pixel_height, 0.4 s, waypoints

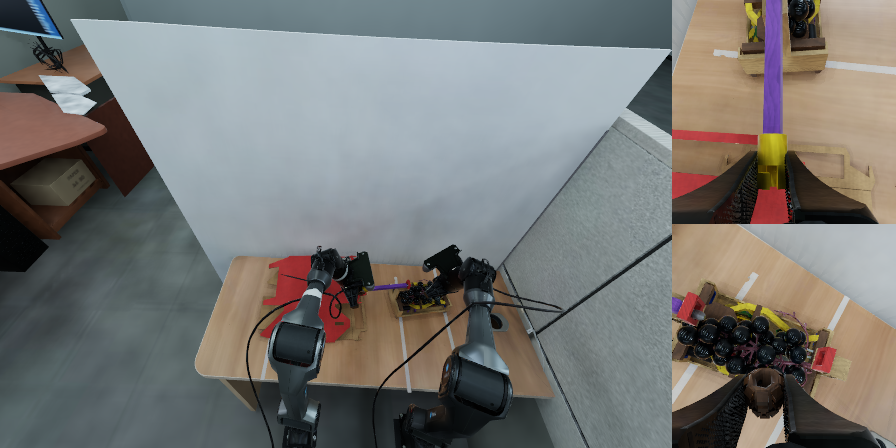R 341 732 450, -3 91 42, 88 -18 44, 24. L 100 782 457, 49 86 13, 12 8 -99, 19. Camera 924, 2 72 69, 100 -3 0

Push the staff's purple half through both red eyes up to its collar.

R439284192500500500476 L363289142501500501481
